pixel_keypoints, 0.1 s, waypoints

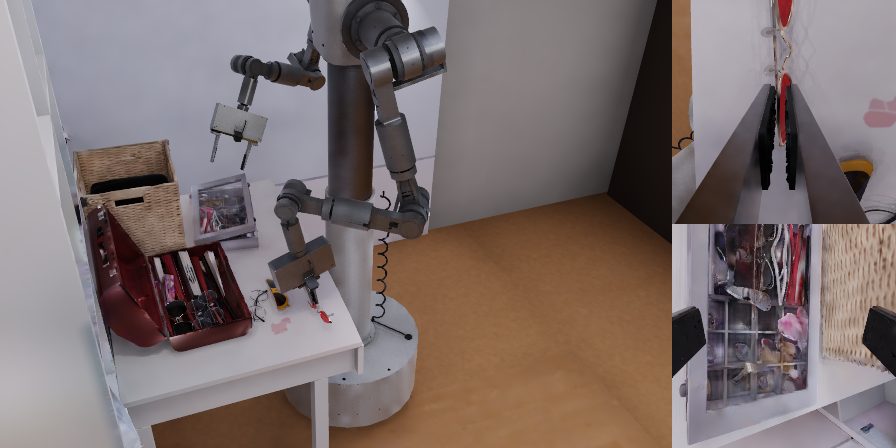R -349 -200 2236, -28 95 11, -89 -22 -40, 94. L -63 208 1896, 19 77 61, -86 43 -28, 5. Base. Camera 1303, 0 -83 -56

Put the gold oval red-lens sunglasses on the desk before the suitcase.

R403355500409415500376401500 L467576508474625508479621506 B500500500
